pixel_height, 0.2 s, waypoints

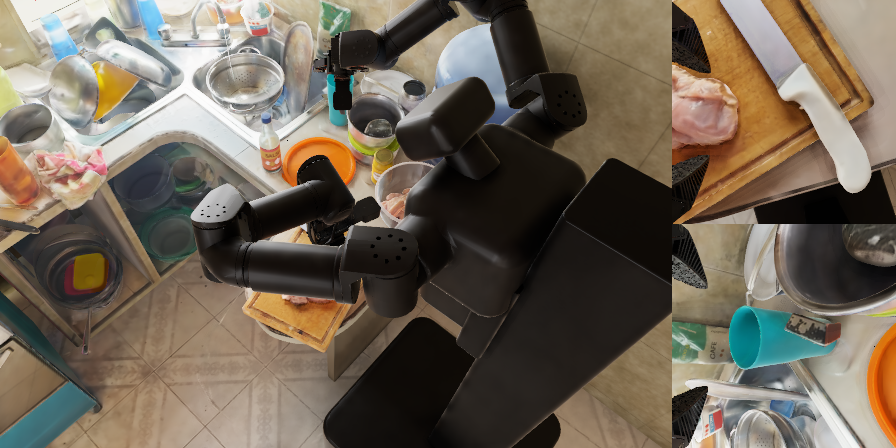R 12 1005 1232, -1 73 68, -100 0 -1, 90. L -9 1185 683, 4 100 3, 50 1 -87, 78. Camera 1222, 0 82 57, 100 0 0

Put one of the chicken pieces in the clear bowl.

R341070217500500500500 L333271026499500500499
